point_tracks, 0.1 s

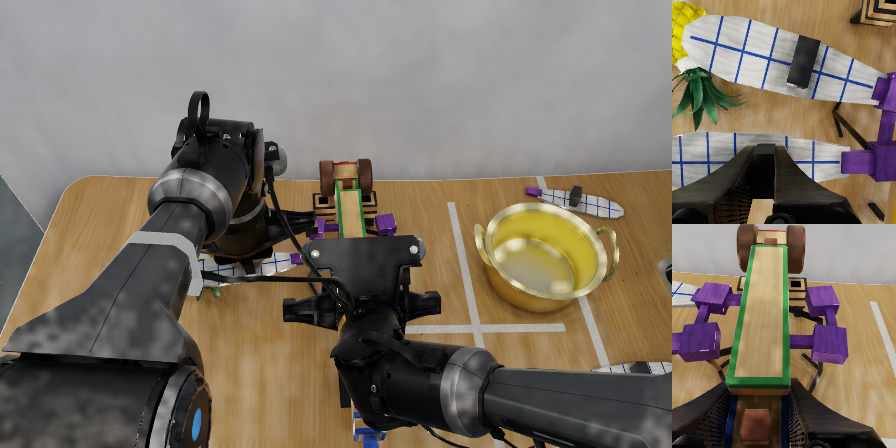R 24 71 626, -5 -23 97, 100 -4 4, 31. L -106 40 627, -3 44 90, 99 -14 10, 12. Camera 661, 0 -60 -80
0: (366.8, 324.5, 0.510)
1: (334.7, 284.0, 0.625)
2: (377.1, 281.9, 0.627)
10: (233.1, 211.1, 0.519)
11: (261.3, 254.9, 0.628)
12: (235.1, 258.8, 0.625)

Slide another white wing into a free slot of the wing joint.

0: (366.8, 324.5, 0.510)
1: (340.0, 283.8, 0.625)
2: (371.9, 282.2, 0.627)
10: (234.6, 210.8, 0.520)
11: (257.8, 255.4, 0.629)
12: (241.2, 257.8, 0.627)
